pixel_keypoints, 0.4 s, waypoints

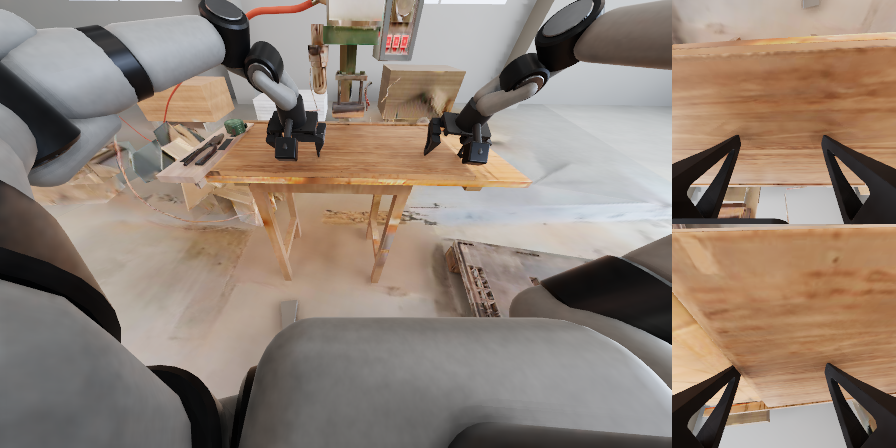R 291 -193 510, -8 38 92, -99 -10 -5, 90. L -92 -191 497, 2 42 91, -100 -5 5, 88. Base. Camera 249, 1 -70 -71

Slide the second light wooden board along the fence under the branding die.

R640333500625398499588391501 L455326500445392500487393500 B500500502
